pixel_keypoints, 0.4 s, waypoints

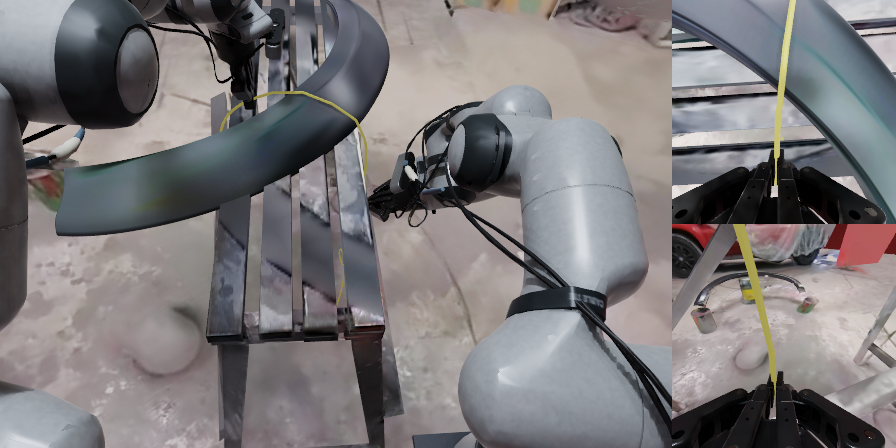R 69 -50 1262, -83 13 54, 28 -74 61, 6. L -180 -251 1001, 5 62 78, 0 78 -62, 6. Camera 1605, 3 -63 -78

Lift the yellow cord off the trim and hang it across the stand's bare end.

R575445470531461474532454471 L392225479405310483406302479
